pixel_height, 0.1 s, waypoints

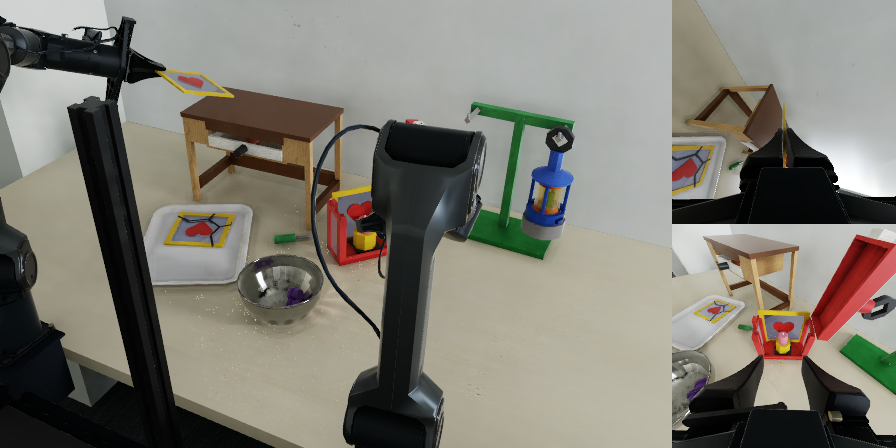R 90 570 902, -30 53 79, 94 1 35, 49. L -334 421 1178, 78 35 52, 33 -93 13, 4. Camera 706, 0 54 84, 100 0 0

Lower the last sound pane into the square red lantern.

R390217135500500499501 L129071295505508529496
